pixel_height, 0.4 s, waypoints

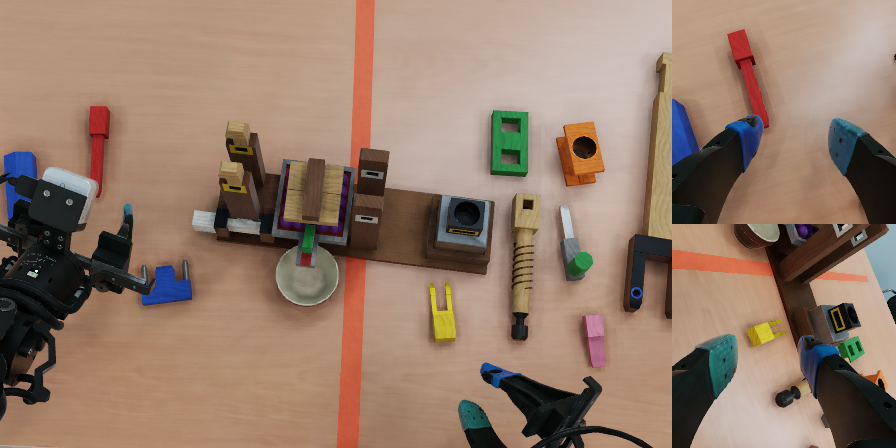R 126 828 97, -57 37 73, 38 -67 64, 34. L -223 866 279, 24 58 78, 93 7 -35, 40. Camera 914, 0 96 29, 100 0 0

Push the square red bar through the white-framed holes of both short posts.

R481396084499500500501 L089203040501467493499
